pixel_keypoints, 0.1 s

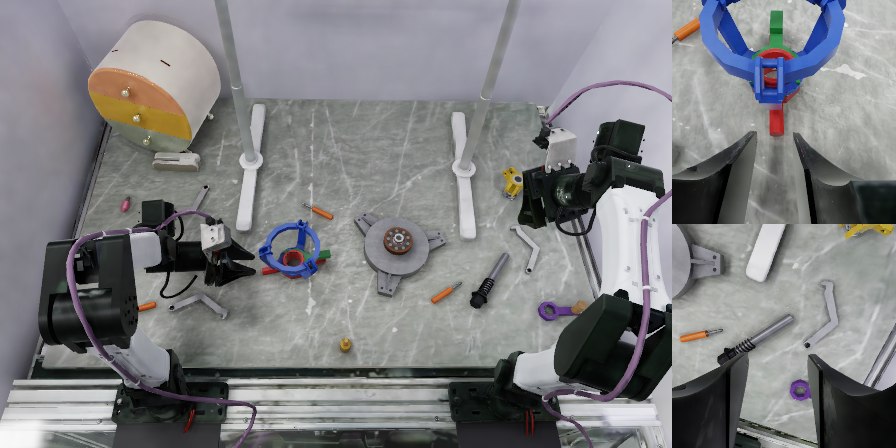R 370 -22 911, -26 -3 97, 93 -27 24, 49. L -177 78 988, 93 -1 37, 20 85 -49, 31. Camera 954, 4 -51 -86

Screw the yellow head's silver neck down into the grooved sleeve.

R753461517689469515722451515 L352561500415576498412539501
